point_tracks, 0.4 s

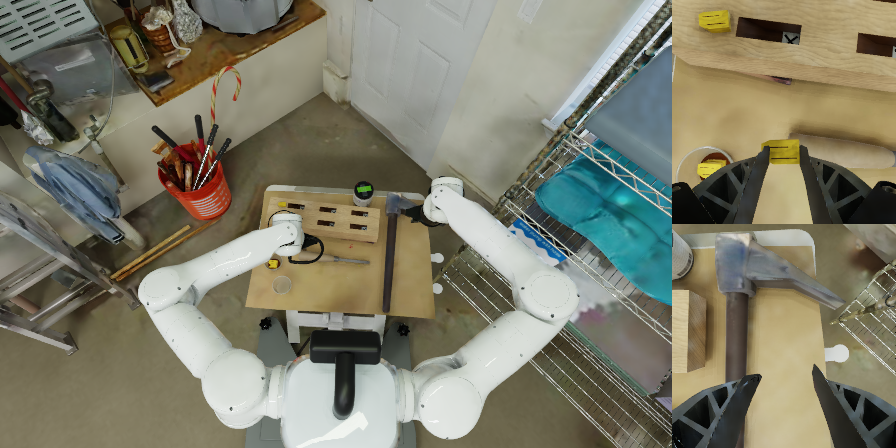R 279 -9 1170, 0 20 98, 99 11 -3, 43. L -135 66 1208, -3 16 99, 100 -1 3, 26. Camera 1220, 2 -45 -89
0: (432.9, 212.3, 1.053)
1: (413.4, 220.0, 1.171)
2: (433.0, 222.2, 1.170)
10: (291.9, 239.5, 1.089)
11: (302.1, 243.8, 1.209)
12: (288.2, 244.0, 1.207)

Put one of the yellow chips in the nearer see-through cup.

0: (432.9, 212.2, 1.053)
1: (413.4, 220.0, 1.171)
2: (433.1, 222.2, 1.170)
10: (276.1, 273.0, 1.055)
11: (285.3, 275.4, 1.173)
12: (276.8, 275.4, 1.173)
